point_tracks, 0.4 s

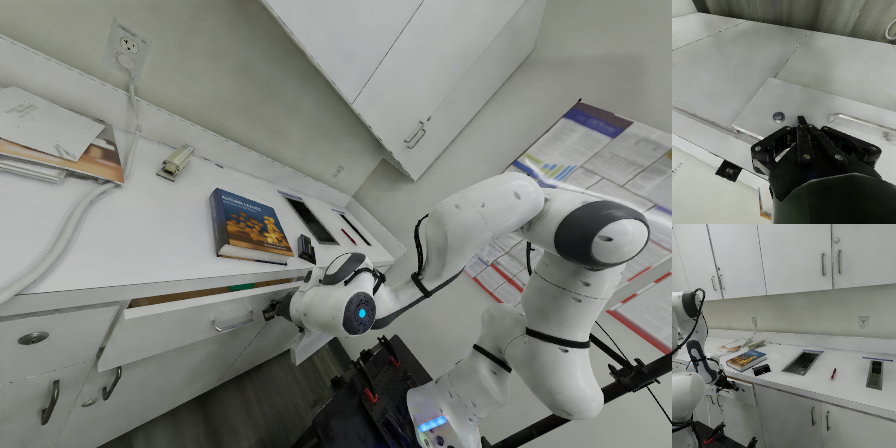R -176 229 606, -63 23 74, -72 18 -67, 0. Camera 357, 60 -74 -29
0: (295.2, 305.8, 0.518)
1: (277.9, 302.1, 0.613)
2: (271.4, 305.2, 0.599)

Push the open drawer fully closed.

0: (287.5, 297.6, 0.533)
1: (272.0, 294.7, 0.629)
2: (265.7, 297.6, 0.616)
